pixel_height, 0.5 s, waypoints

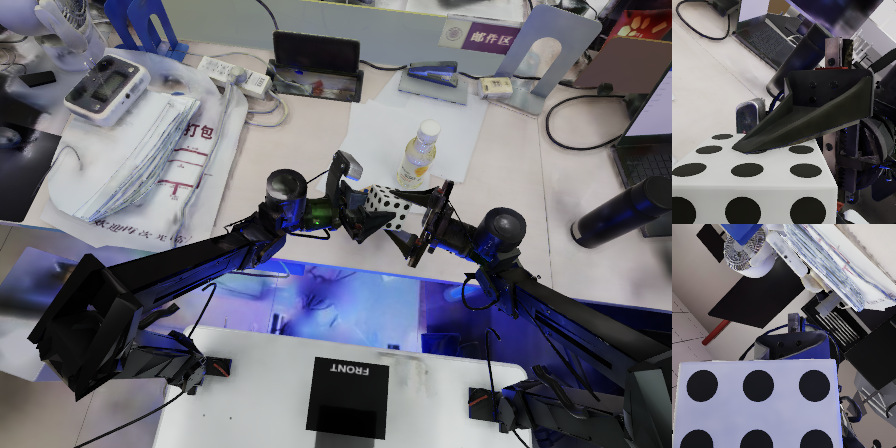R 106 592 268, -88 9 47, -27 72 -64, 57. L 94 590 270, 96 18 20, 26 -57 -78, 57. Camera 785, 2 93 37, 100 -2 0

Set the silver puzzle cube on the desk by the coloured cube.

R390209193500500499531 L383208195500500500484
